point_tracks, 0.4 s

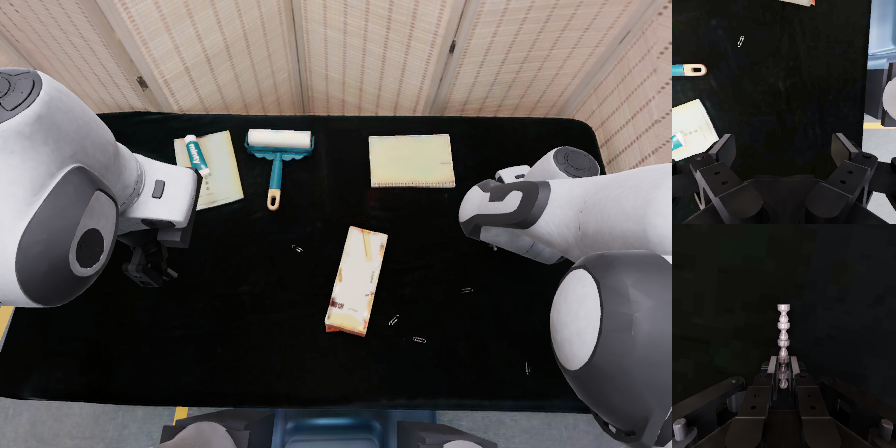R 364 35 891, 0 39 92, 98 -20 8, 10. L -239 30 581, 2 37 93, -6 93 -37, 85. Camera 869, -1 -38 -92
0: (517.4, 218.0, 0.781)
1: (488.8, 240.4, 0.890)
2: (501.2, 237.8, 0.893)
10: (136.0, 212.1, 0.469)
11: (168.4, 278.6, 0.561)
12: (183.4, 212.0, 0.600)

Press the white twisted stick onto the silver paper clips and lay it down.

0: (512.9, 235.8, 0.719)
1: (485.5, 256.9, 0.829)
2: (494.5, 255.2, 0.830)
